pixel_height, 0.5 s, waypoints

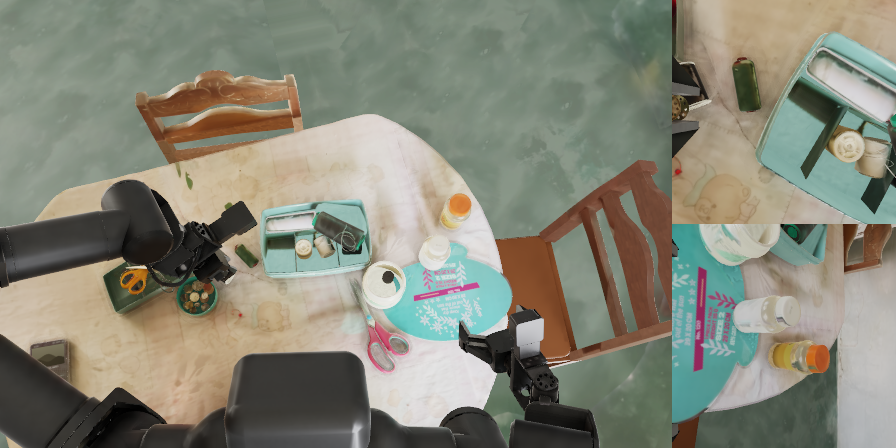R 289 1044 199, -21 59 78, 97 0 26, 107. L -222 1075 299, 20 97 10, 56 -3 -83, 20. Camera 1171, 0 94 34, 100 0 0

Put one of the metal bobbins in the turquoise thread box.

L279235120505534498494
